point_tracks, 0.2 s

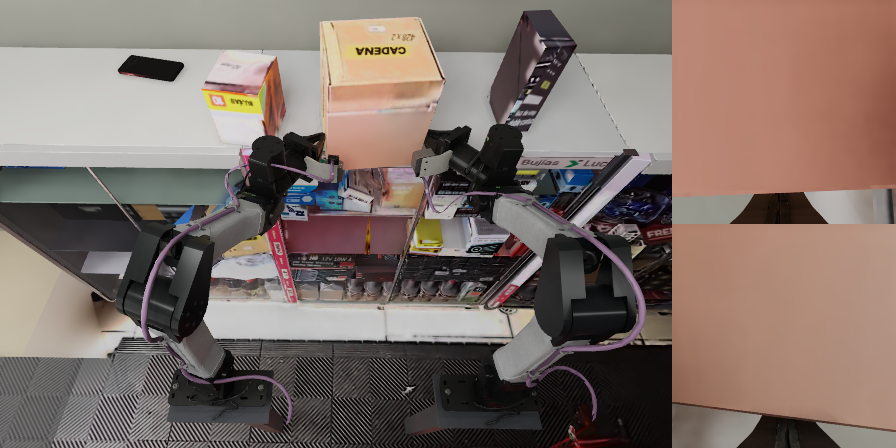R 196 -199 806, -61 -60 51, -5 -61 -79, 0. L -35 -191 813, 53 -67 53, -2 61 79, 0. Camera 643, 0 -54 -84
0: (468.5, 162.1, 0.745)
1: (424.4, 137.5, 0.814)
2: (425.7, 130.2, 0.798)
10: (288.0, 169.6, 0.749)
11: (320.3, 141.4, 0.821)
12: (320.2, 134.3, 0.805)

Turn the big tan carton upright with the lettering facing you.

0: (464.5, 160.1, 0.749)
1: (420.8, 135.4, 0.817)
2: (422.0, 128.1, 0.800)
10: (289.7, 170.8, 0.740)
11: (322.5, 142.2, 0.811)
12: (322.5, 135.0, 0.795)
